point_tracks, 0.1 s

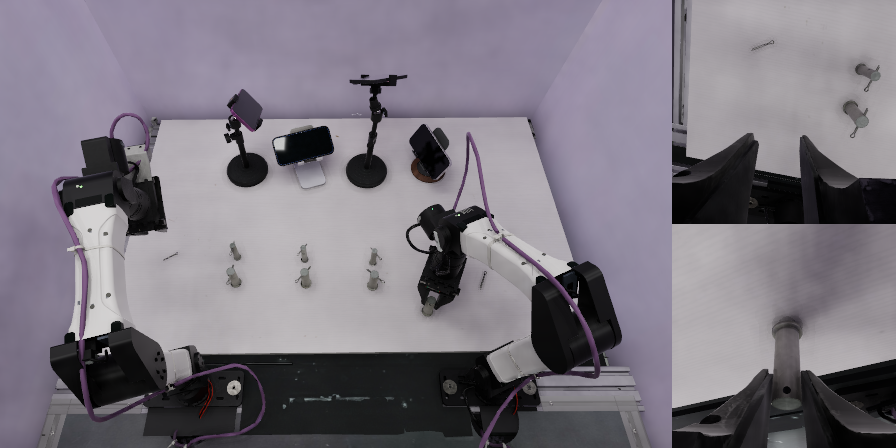R 210 165 955, 1 54 84, 92 33 -23, 19. L -360 3 863, -11 4 99, 98 -18 11, 30. Camera 960, 0 -52 -85
0: (442.6, 275.2, 0.854)
1: (423.3, 296.1, 0.960)
2: (440.7, 302.8, 0.951)
10: (132.1, 223.3, 0.744)
11: (166.9, 223.5, 0.866)
12: (140.8, 228.0, 0.860)

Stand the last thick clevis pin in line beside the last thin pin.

0: (449.5, 256.6, 0.861)
1: (433.4, 281.2, 0.964)
2: (442.5, 282.6, 0.962)
10: (132.0, 223.3, 0.744)
11: (166.8, 223.4, 0.866)
12: (140.7, 228.0, 0.860)
